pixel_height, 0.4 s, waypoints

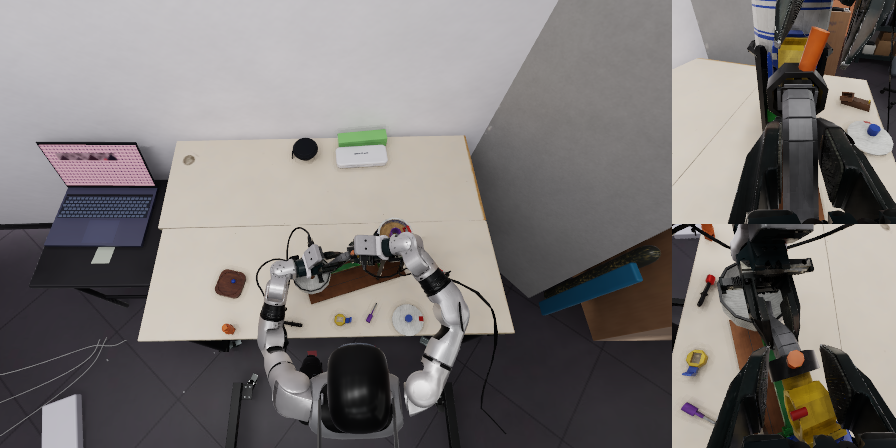R 35 870 336, -77 63 13, -2 -23 97, 38. L 3 919 335, 95 15 29, 29 -3 -96, 22. Camera 1116, -1 90 44, 100 1 0

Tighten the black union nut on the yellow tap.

R352253245499500500466 L341259197500499499488
